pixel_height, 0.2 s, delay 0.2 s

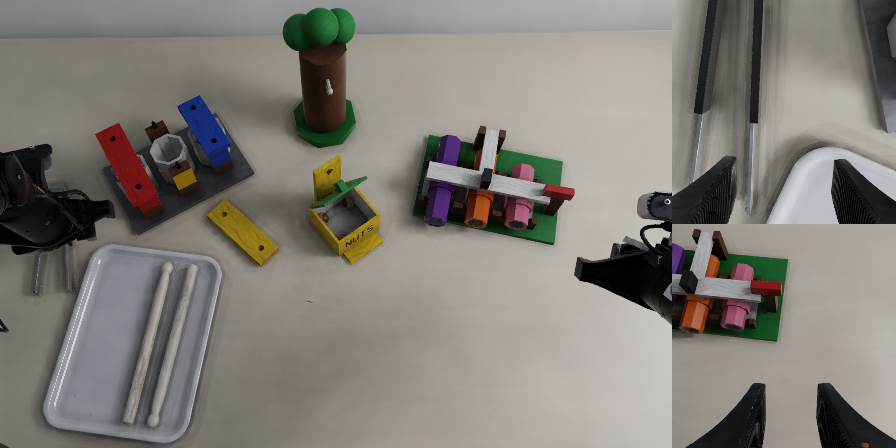R 330 638 250, 7 78 62, 99 1 -12, 27. L -372 786 339, -3 99 15, 97 -1 25, 51. Camera 856, 0 91 41, 100 0 0

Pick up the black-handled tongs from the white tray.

R635256218500500500501 L050225066504507501505
